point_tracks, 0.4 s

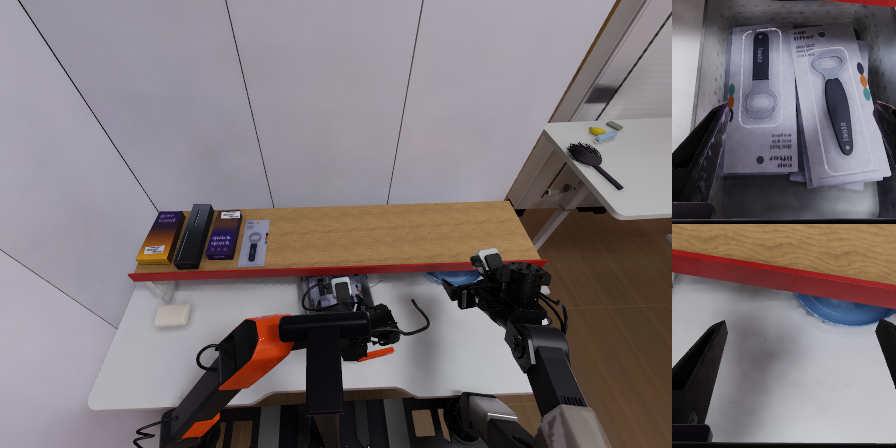R 297 126 719, -16 -25 96, 98 -16 12, 92. L 7 196 794, -14 -23 96, 98 -14 11, 92. Camera 840, -1 -64 -77
0: (497.1, 303.7, 0.604)
1: (440.9, 282.5, 0.712)
2: (485.6, 273.6, 0.725)
10: (346.7, 325.8, 0.678)
11: (360.0, 296.7, 0.800)
12: (317.3, 303.9, 0.788)

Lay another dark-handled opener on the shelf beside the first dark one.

0: (497.1, 303.7, 0.604)
1: (440.6, 282.5, 0.712)
2: (485.8, 273.6, 0.725)
10: (348.6, 326.4, 0.680)
11: (361.4, 297.3, 0.801)
12: (318.5, 304.7, 0.789)
